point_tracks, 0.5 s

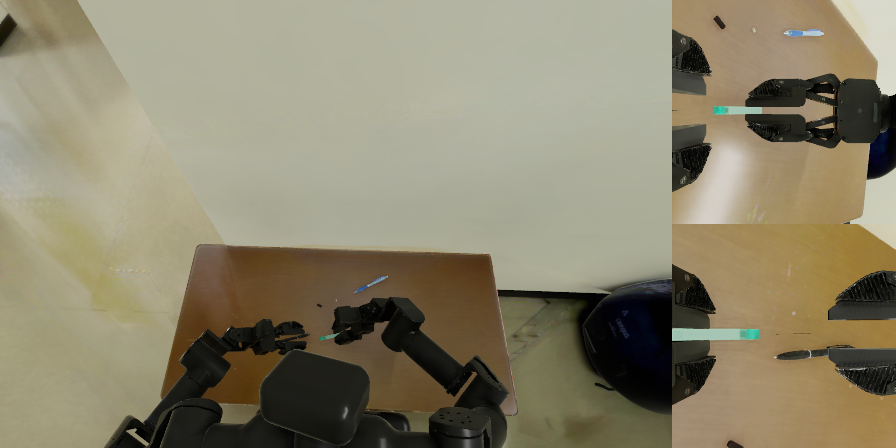R 3 372 1275, -56 51 65, -20 -85 49, 10. L -110 367 1219, 81 14 58, 20 85 -49, 26. Camera 1328, -1 -49 -87
0: (358.3, 322.4, 1.197)
1: (337.9, 338.9, 1.268)
2: (336.1, 330.1, 1.282)
10: (268.0, 339.1, 1.150)
11: (303.0, 344.8, 1.208)
12: (300.7, 330.7, 1.230)

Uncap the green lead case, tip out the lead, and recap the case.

0: (358.4, 323.6, 1.208)
1: (338.4, 338.3, 1.283)
2: (337.2, 332.4, 1.293)
10: (262.5, 339.0, 1.140)
11: (298.1, 344.9, 1.197)
12: (295.9, 330.5, 1.220)
